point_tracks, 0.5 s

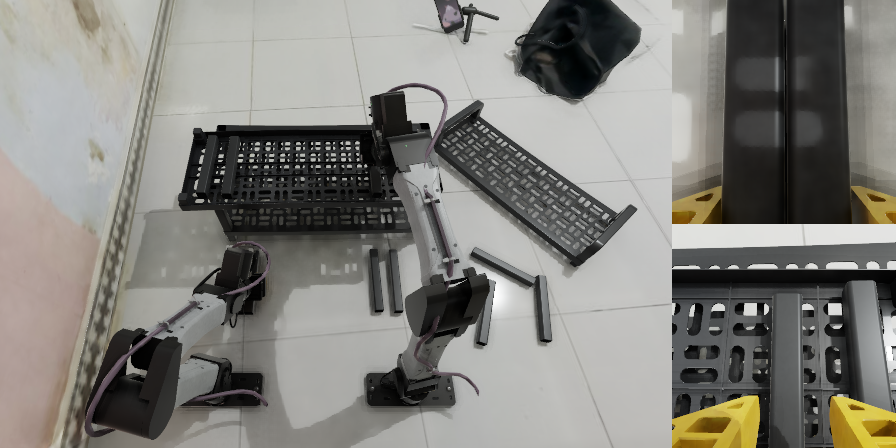R 96 -169 836, -3 -24 97, 100 -2 3, 30. L -230 149 986, -2 -2 100, 100 -1 2, 47. Camera 940, 2 -51 -86
0: (388.1, 150.3, 0.719)
1: (368.0, 147.9, 0.835)
2: (390.5, 147.5, 0.836)
10: (236.7, 290.2, 0.866)
11: (260.8, 281.0, 0.986)
12: (234.9, 281.2, 0.985)

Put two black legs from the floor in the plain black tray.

0: (388.6, 151.2, 0.719)
1: (368.6, 148.6, 0.835)
2: (390.6, 148.2, 0.836)
10: (236.6, 289.4, 0.865)
11: (259.1, 279.7, 0.985)
12: (236.4, 280.1, 0.984)
